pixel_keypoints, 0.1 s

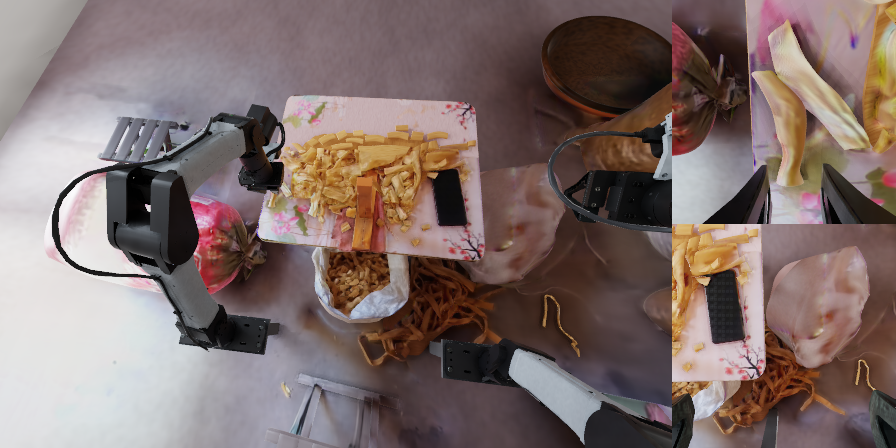R 404 -40 423, 11 -17 98, 99 9 -10, 98. L -178 -94 772, 4 35 93, 100 4 -6, 31. Camera 731, -5 -33 -94

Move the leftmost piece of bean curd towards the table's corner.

R856474500 L423416517444450516429449515
